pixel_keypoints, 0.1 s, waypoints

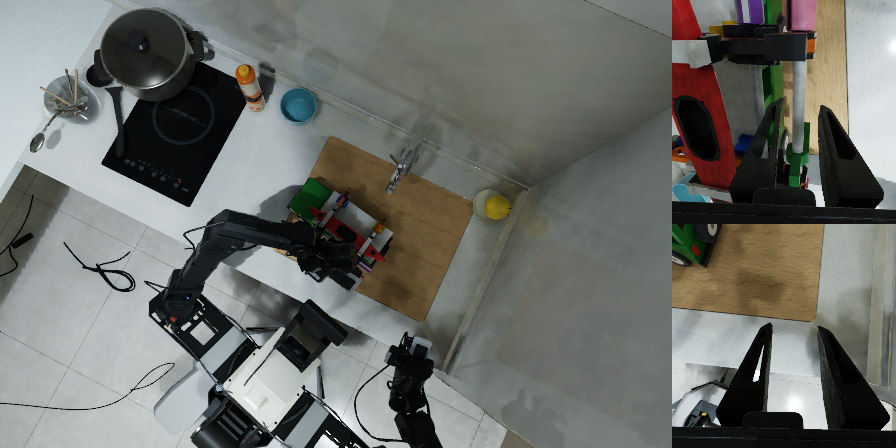R 190 289 1227, 24 -55 80, 93 36 -4, 30. L -3 94 1274, 29 8 95, -61 78 12, 23. Camera 1458, 1 -16 -99

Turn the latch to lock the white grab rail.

R569729500565665500586678500 L476542481488558481502537478
